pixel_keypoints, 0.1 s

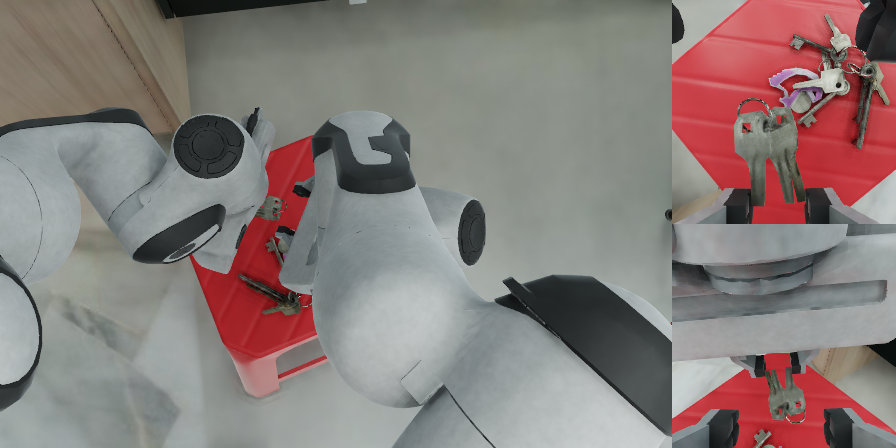R -54 -16 1035, -70 -9 71, 35 -91 23, 48. L -124 -27 1078, 1 18 98, -30 94 -17, 28. Camera 1157, 0 -21 -98

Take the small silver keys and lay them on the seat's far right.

R522488519445515515463438514 L397433489404489490414448490
